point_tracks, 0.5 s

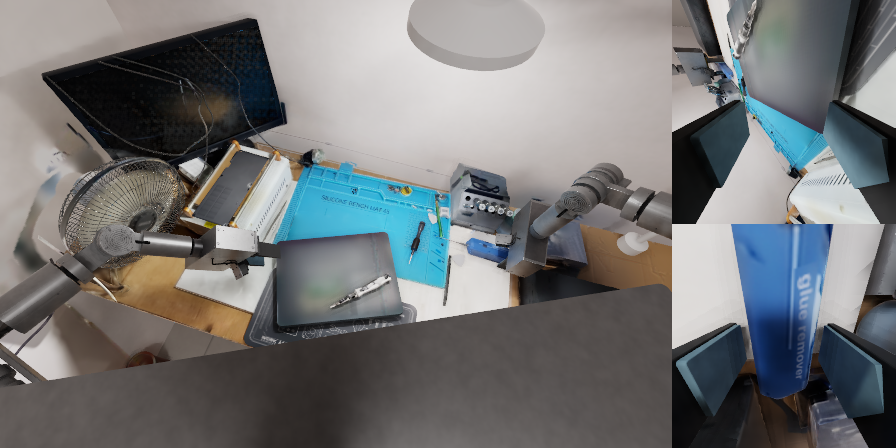R 436 79 816, 4 43 90, 35 -85 39, 55. L -156 71 718, 73 16 67, -67 34 66, 58. Base. Head -9 60. Camera 769, 0 -50 -87
0: (531.2, 236.6, 0.708)
1: (504.9, 268.4, 0.802)
2: (509.0, 242.4, 0.831)
10: (213.9, 250.1, 0.638)
11: (257.6, 260.2, 0.743)
12: (276.1, 250.5, 0.692)
base: (0.000, 0.000, 0.000)
head: (-0.150, 1.051)

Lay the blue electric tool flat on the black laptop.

0: (531.1, 236.6, 0.708)
1: (505.4, 265.1, 0.805)
2: (508.4, 245.5, 0.827)
10: (214.0, 250.0, 0.638)
11: (257.8, 260.0, 0.743)
12: (276.0, 250.5, 0.692)
head: (-0.150, 1.048)
